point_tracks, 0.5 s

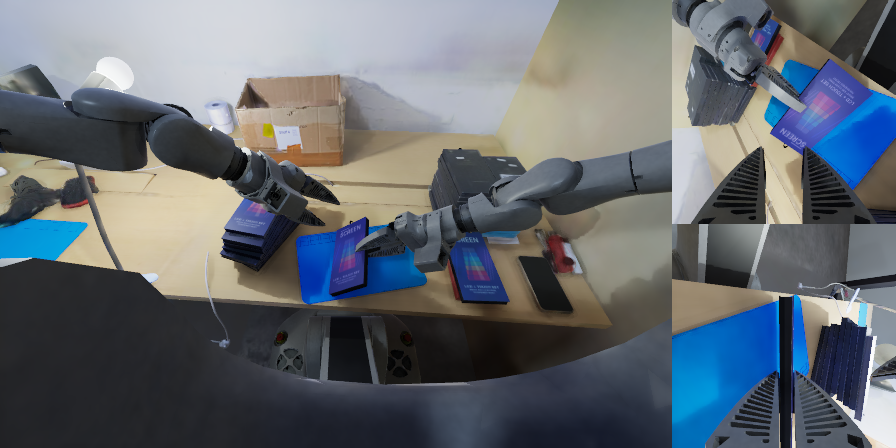R 69 66 684, -75 30 59, -64 -57 -52, 17. L -22 -29 624, 58 27 77, -57 81 15, 50. Base. Head 0 47. Camera 623, 0 -68 -74
0: (406.4, 237.2, 0.614)
1: (367.6, 253.8, 0.694)
2: (359.1, 246.2, 0.674)
10: (289.3, 192.7, 0.532)
11: (318.1, 223.6, 0.630)
12: (335.2, 198.8, 0.619)
base: (0.000, 0.000, 0.000)
head: (0.000, 0.821)

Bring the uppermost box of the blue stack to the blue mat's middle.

0: (406.2, 238.2, 0.616)
1: (367.2, 254.2, 0.696)
2: (359.6, 247.5, 0.678)
10: (294.1, 217.1, 0.573)
11: (323.9, 240.1, 0.667)
12: (337.3, 219.9, 0.656)
